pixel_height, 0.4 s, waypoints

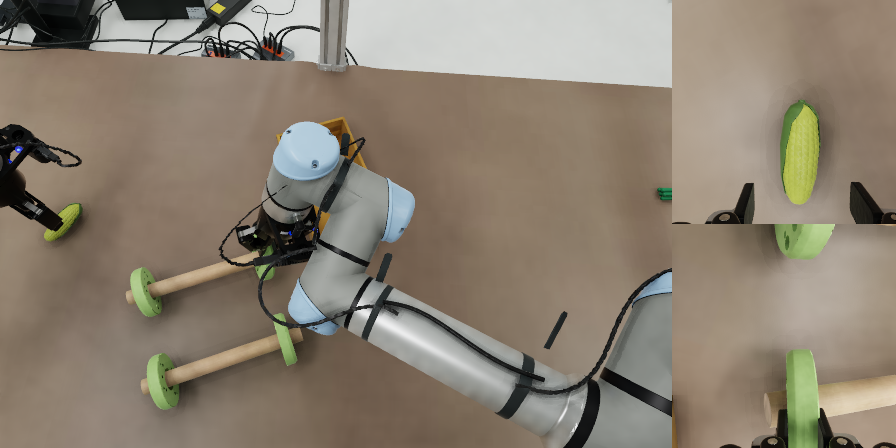R -94 752 269, -28 96 -9, -91 -29 -30, 21. L -521 767 332, 0 100 0, 86 0 -51, 67. Camera 834, 4 92 39, 100 -4 0

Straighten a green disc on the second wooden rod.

R262250083507499477486 L043217066500500500501
